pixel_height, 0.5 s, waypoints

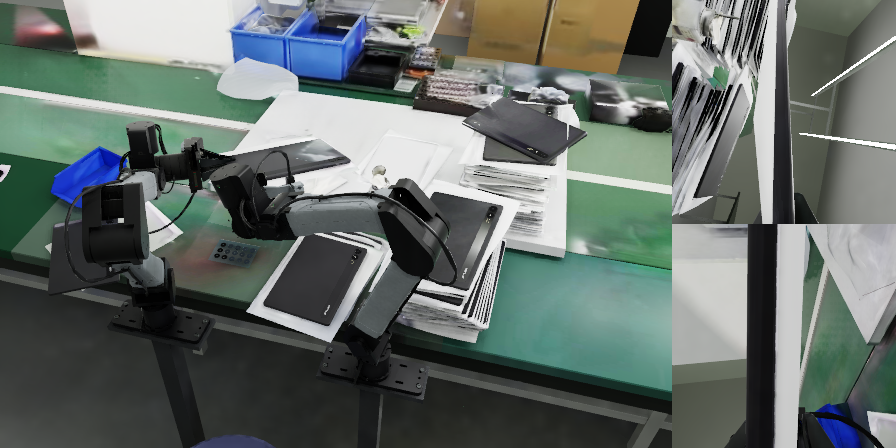R -170 739 1015, -8 20 98, 5 98 -20, 17. L -229 756 1104, 97 3 24, -2 -97 22, 6. Camera 1007, 0 64 76, 100 0 0

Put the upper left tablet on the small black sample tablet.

R250176277501500503483 L229157263507501500494
